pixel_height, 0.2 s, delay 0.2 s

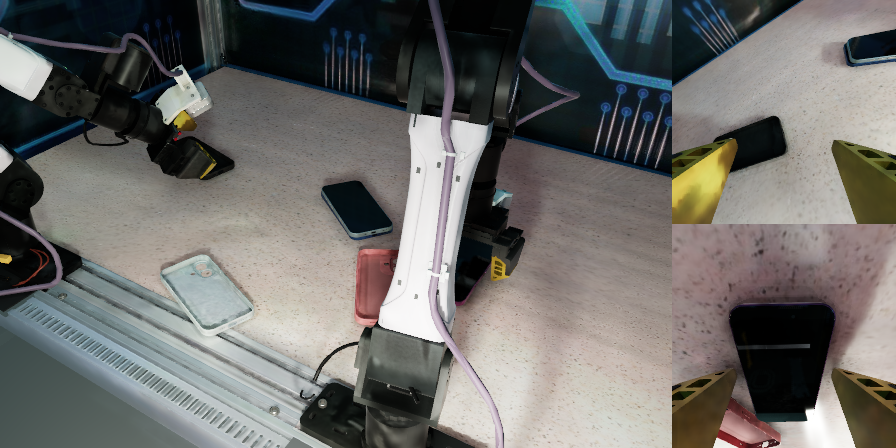R 181 544 695, -1 100 -2, 84 0 -54, 92. L -223 477 915, 62 61 50, 44 25 -86, 93. Camera 556, 0 57 82, 100 -1 0

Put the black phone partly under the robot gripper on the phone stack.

R459274004489498504458 L193170079501550537500
